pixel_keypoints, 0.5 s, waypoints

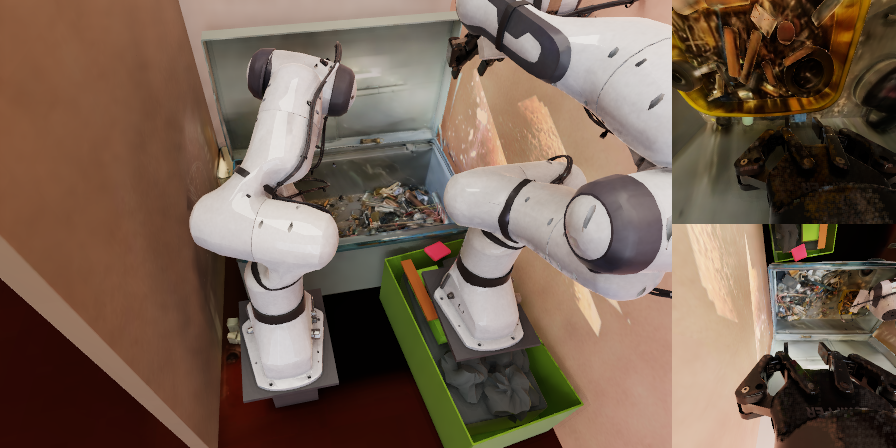R 289 -333 910, -5 36 93, -98 15 -11, 56. L -258 72 1365, -29 65 70, 15 75 -64, 44. Camera 1138, -1 -65 -76

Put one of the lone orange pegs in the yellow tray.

R653209500646271500616277500 L438471472431518476433498473
